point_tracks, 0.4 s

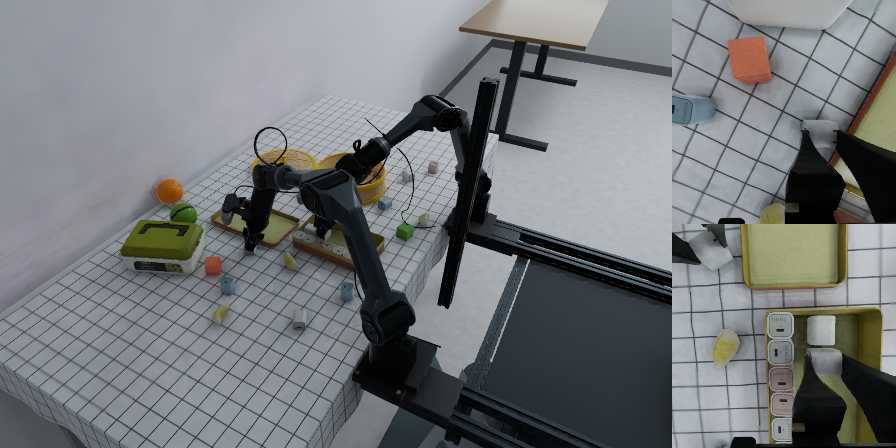R -32 13 1342, -28 66 70, 51 -51 69, 34. L -227 47 1310, -31 74 60, 4 -62 78, 34. Camera 875, 1 -79 -61
0: (336.8, 198.1, 1.258)
1: (319.0, 233.9, 1.323)
2: (329.4, 223.6, 1.360)
10: (260.3, 207.4, 1.238)
11: (252.4, 235.1, 1.331)
12: (248.9, 248.3, 1.289)

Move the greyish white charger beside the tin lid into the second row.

0: (335.5, 199.6, 1.262)
1: (319.1, 234.0, 1.332)
2: (327.2, 225.9, 1.361)
10: (260.0, 208.2, 1.241)
11: (251.7, 237.5, 1.329)
12: (248.9, 247.6, 1.296)
